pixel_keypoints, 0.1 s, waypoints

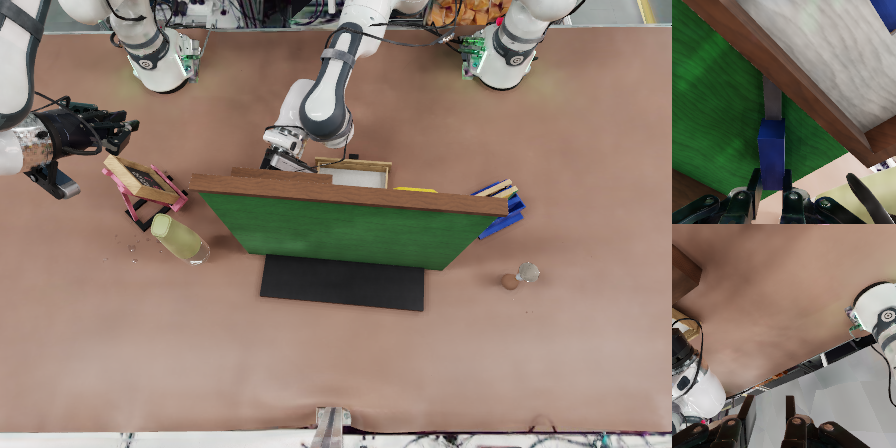R -403 -198 765, 36 -38 85, -81 -58 8, 26. L -197 -9 957, -38 92 1, -71 -29 -64, 17. Camera 1042, -2 -34 -94

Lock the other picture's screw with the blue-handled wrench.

R234362499300355500282336500 L438423498416491502423495491
